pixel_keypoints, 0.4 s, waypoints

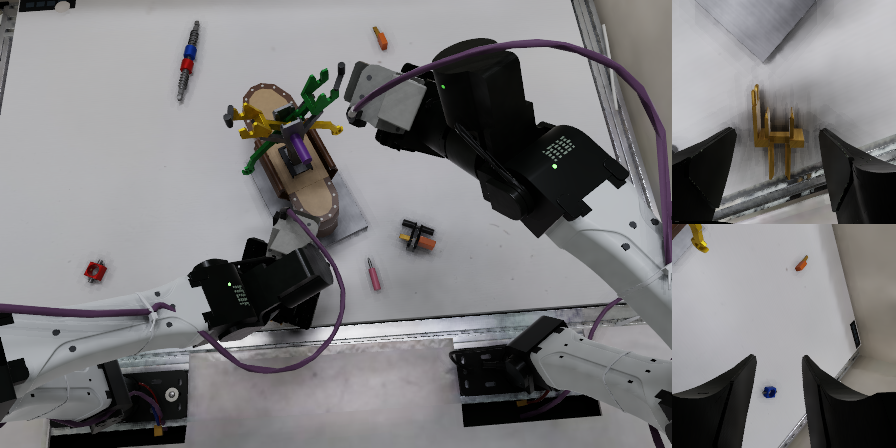R 108 -151 638, -39 -48 79, 33 -87 -37, 38. L -80 109 793, 18 -13 98, 94 32 -13, 72. Camera 804, -1 -33 -94

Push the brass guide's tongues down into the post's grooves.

R643373500575358501595287499 L426637499465612503436596496
